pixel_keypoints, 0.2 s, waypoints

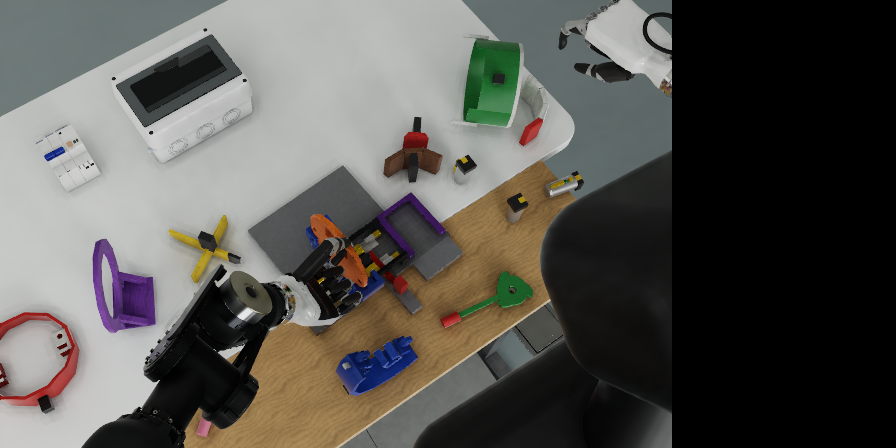R 333 -238 1111, -67 36 65, -66 -69 -29, 30, tips -112 113 151, -125 167 165, -106 114 121, -122 112 104, -143 110 95. L 14 28 1076, 45 -80 40, -1 44 90, 13, tips 48 118 186, 51 168 196, 52 125 145, 71 130 131, 93 133 126. Camera 1173, 0 -42 -91

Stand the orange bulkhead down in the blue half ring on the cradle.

R811183500744272501722228499t500501500i500499500 L470643507510539501511530511t500500500i500500500
